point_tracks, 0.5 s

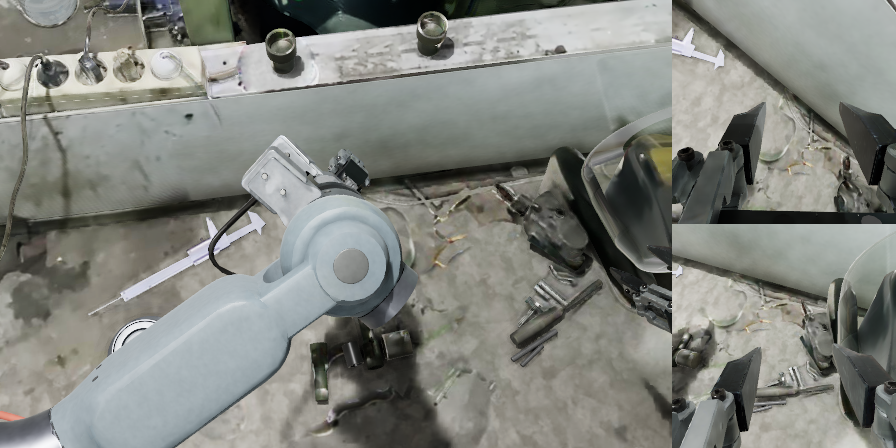R 318 41 960, -37 -32 87, 86 -48 19, 49. L -15 -49 991, -7 -25 97, 67 -73 -14, 48. Camera 1201, 0 -36 -93
0: (720.0, 307.6, 0.855)
1: (610.4, 278.4, 0.953)
2: (662.0, 246.8, 0.966)
10: (328.5, 204.4, 0.875)
11: (343.0, 156.2, 0.986)
12: (301.4, 202.2, 0.996)

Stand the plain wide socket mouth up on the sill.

0: (720.1, 307.6, 0.855)
1: (610.3, 278.4, 0.953)
2: (662.2, 246.7, 0.966)
10: (331.6, 258.9, 0.909)
11: (351.9, 211.3, 1.022)
12: (322.2, 263.4, 1.033)
